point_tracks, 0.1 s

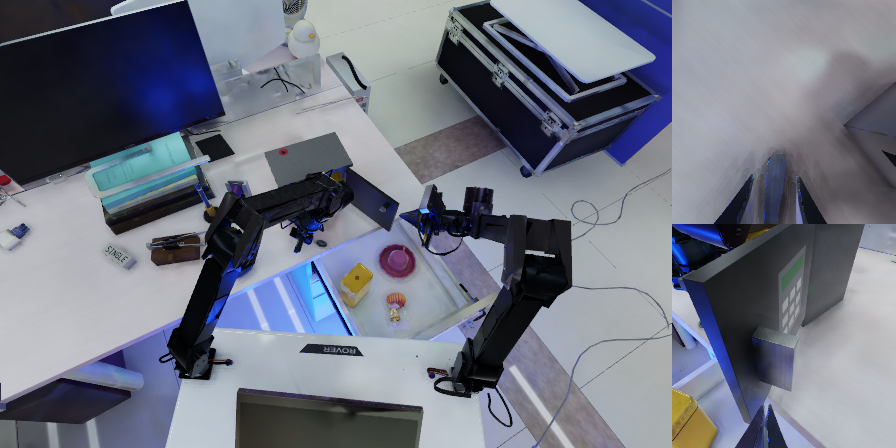R 181 -20 925, -88 -12 45, 36 -80 48, 0. L -102 23 972, -42 34 84, 29 -83 48, 24. Camera 873, 2 -50 -87
0: (451.1, 222.1, 0.871)
1: (403.4, 219.6, 0.920)
2: (405.4, 213.6, 0.930)
10: (315.1, 216.9, 0.871)
11: (302.0, 225.6, 0.983)
12: (296.6, 238.9, 0.962)

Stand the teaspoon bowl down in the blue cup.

10: (315.3, 217.7, 0.874)
11: (302.1, 226.5, 0.986)
12: (296.8, 239.5, 0.965)
